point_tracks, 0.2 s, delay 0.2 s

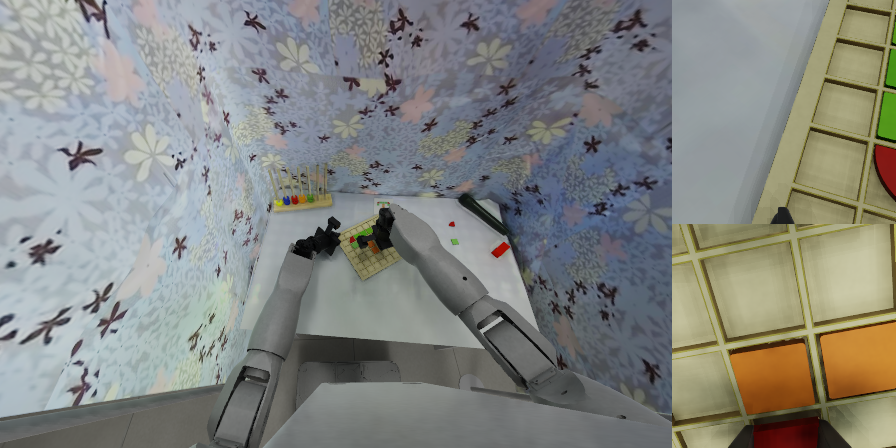R 178 87 895, 1 54 84, -31 -80 51, 23. L 9 46 922, 58 -22 78, 71 60 -37, 0. Base. Camera 824, 0 -53 -85
0: (386.7, 230.4, 0.793)
1: (383.4, 250.7, 0.884)
2: (378.9, 241.3, 0.906)
10: (319.3, 243.8, 0.828)
11: (340.0, 236.9, 0.919)
12: (336.4, 233.9, 0.926)
base: (0.000, 0.000, 0.000)

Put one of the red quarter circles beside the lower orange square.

0: (386.6, 230.4, 0.793)
1: (384.0, 252.1, 0.880)
2: (378.2, 240.0, 0.909)
10: (319.0, 245.9, 0.833)
11: (339.2, 239.4, 0.925)
12: (335.7, 236.4, 0.932)
